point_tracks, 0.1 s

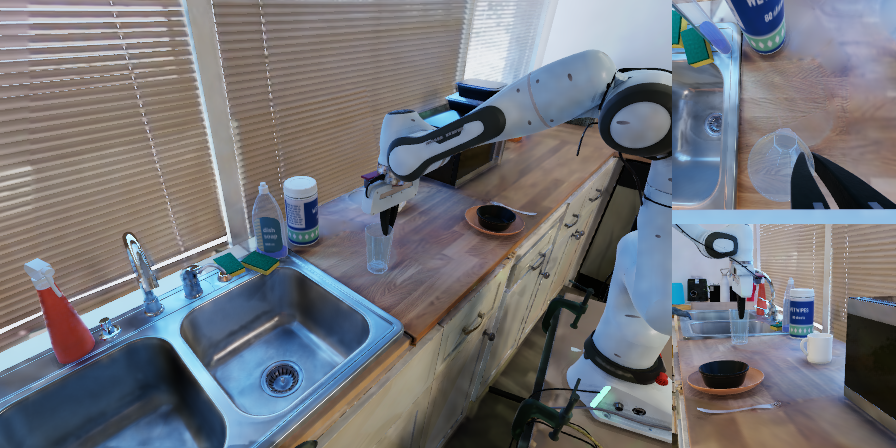R 145 19 1043, -4 88 48, 72 -31 62, 7. Camera 878, -1 -85 -52
0: (391.3, 192.3, 0.985)
1: (383.8, 232.3, 1.034)
2: (389.6, 229.3, 1.051)

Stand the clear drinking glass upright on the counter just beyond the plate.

0: (395.3, 178.5, 0.980)
1: (388.4, 218.9, 1.032)
2: (392.9, 216.8, 1.044)
